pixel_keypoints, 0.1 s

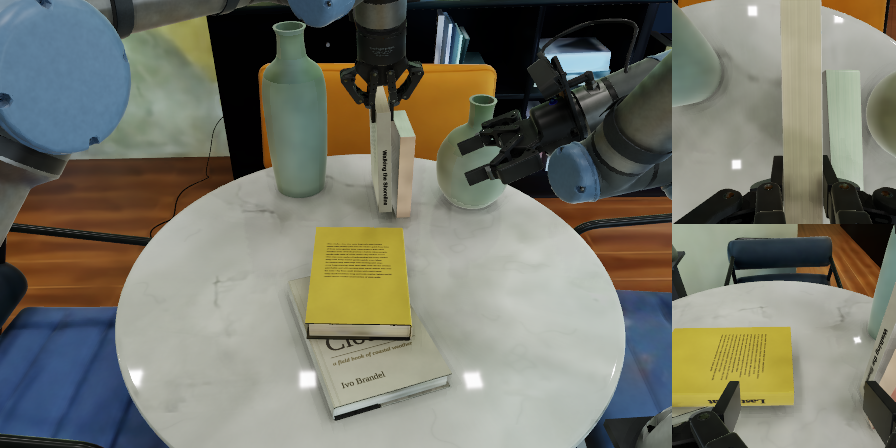R 193 -91 833, -88 35 33, 6 -60 80, 83. L 79 -190 938, 7 66 75, 100 -10 -1, 25. Camera 616, -3 -80 -60

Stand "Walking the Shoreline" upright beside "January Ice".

R704363500631438500622386500 L546251507551342507541343506
